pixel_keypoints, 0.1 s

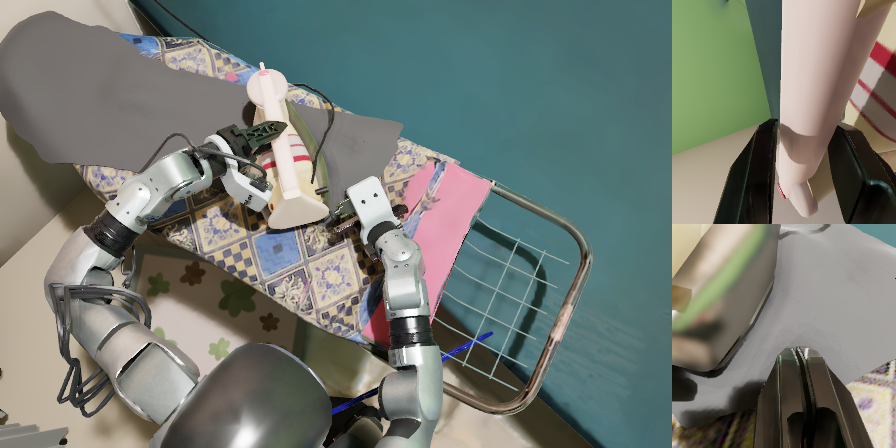R 24 -48 919, -42 -60 68, 88 -45 15, 0. L -87 -136 833, 73 -42 54, -43 33 84, 26. Camera 892, 0 -26 -97

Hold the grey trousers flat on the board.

R546524506505461505516453505 L372410511436373500441363527
